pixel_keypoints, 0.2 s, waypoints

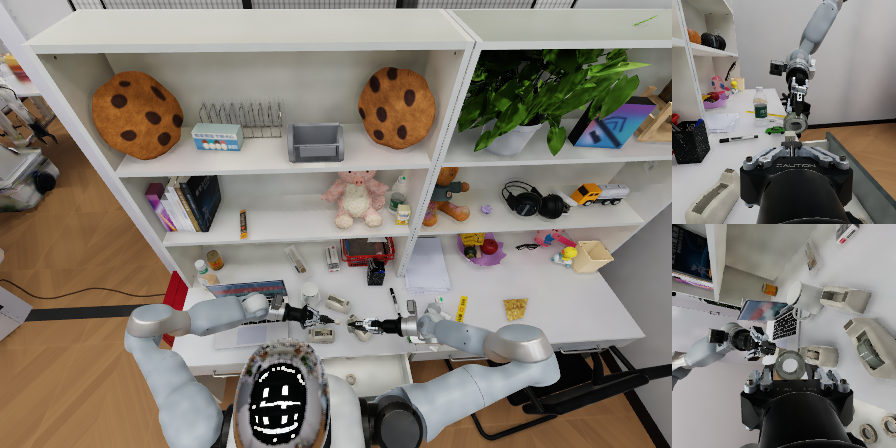R 63 383 1161, -92 12 38, 38 50 78, 49. L -13 370 1175, 96 24 16, -8 75 -65, 4. Camera 1288, 2 -66 -75

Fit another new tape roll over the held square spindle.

R546648508513646519516648491 L466636500496647503497643497
